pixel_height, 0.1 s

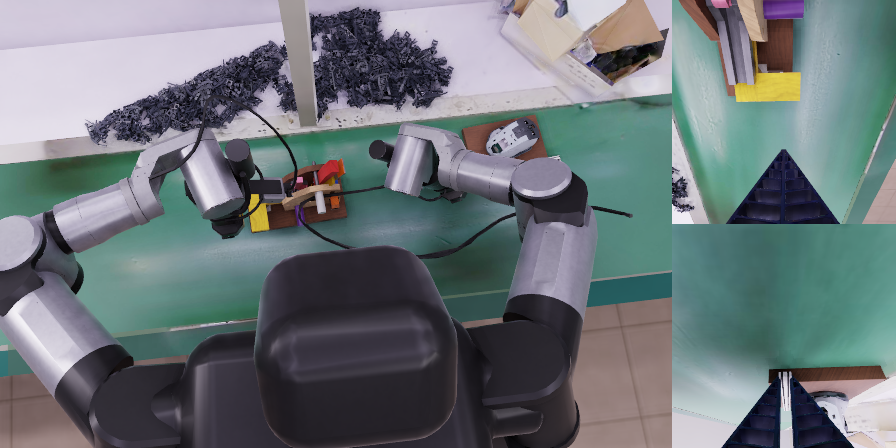R 288 1136 337, 50 86 11, -20 -1 98, 11. L -205 1023 222, -2 100 -1, 18 -1 -98, 0. Camera 1159, 0 98 20, 100 0 0

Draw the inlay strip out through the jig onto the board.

R466176018500500500489 L231216135500500500500
